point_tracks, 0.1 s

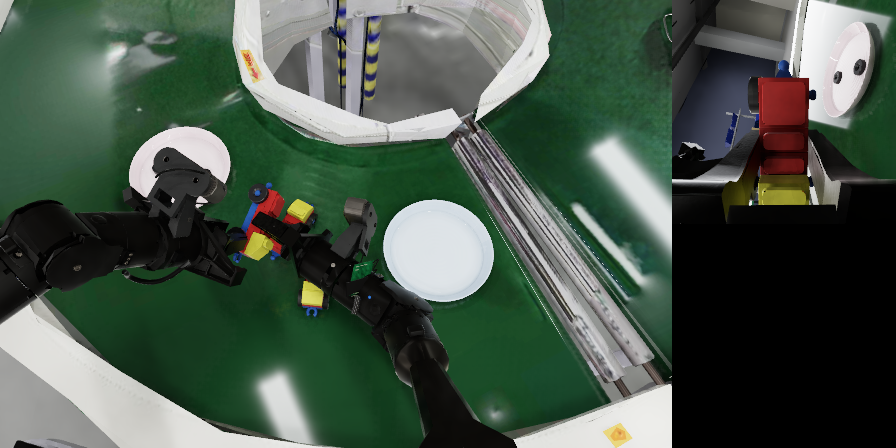R -100 -2 664, -79 -52 34, 20 31 93, 31. L -136 14 624, 43 -5 90, -78 -52 35, 27. Camera 748, -1 -43 -90
0: (331.3, 270.2, 0.623)
1: (257.1, 216.9, 0.640)
2: (269.8, 228.3, 0.688)
10: (162.3, 242.4, 0.516)
11: (219.5, 225.3, 0.632)
12: (244.8, 244.0, 0.616)

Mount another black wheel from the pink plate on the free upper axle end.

0: (331.4, 270.3, 0.624)
1: (261.2, 220.9, 0.656)
2: (266.1, 225.3, 0.674)
10: (168.9, 242.1, 0.525)
11: (229.8, 232.4, 0.638)
12: (240.5, 240.3, 0.631)
